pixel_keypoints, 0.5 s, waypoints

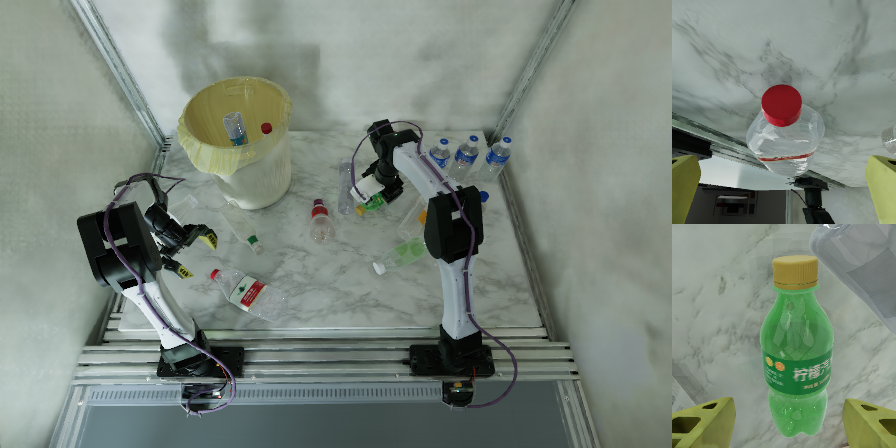R 125 -96 1054, -6 35 93, -64 -73 24, 56. L -356 95 964, 46 67 59, 49 -74 46, 85. Camera 963, 1 -51 -86

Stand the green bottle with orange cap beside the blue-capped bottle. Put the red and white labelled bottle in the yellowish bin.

R548420506550464507530433506 L333509500379529502351580498
